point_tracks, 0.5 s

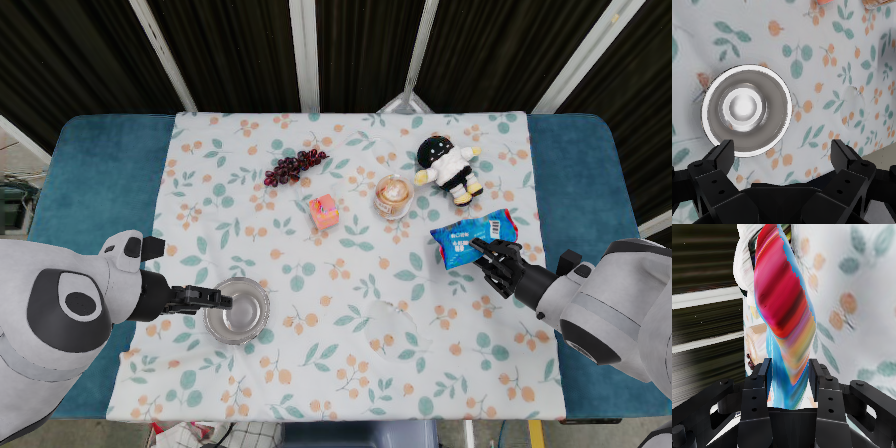R 287 57 809, -57 -45 69, 17 76 63, 33. L -220 143 700, 55 28 79, 84 -21 -51, 85. Camera 865, 0 -36 -93
0: (532.5, 285.2, 0.726)
1: (479.2, 242.9, 0.792)
2: (477.8, 261.5, 0.826)
10: (146.7, 296.4, 0.605)
11: (231.2, 302.9, 0.673)
12: (190.3, 309.2, 0.726)

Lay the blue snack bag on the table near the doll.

0: (523.0, 285.5, 0.765)
1: (472.9, 242.0, 0.826)
2: (471.3, 266.2, 0.870)
10: (169.1, 271.9, 0.649)
11: (251.6, 274.2, 0.668)
12: (230.8, 286.1, 0.750)
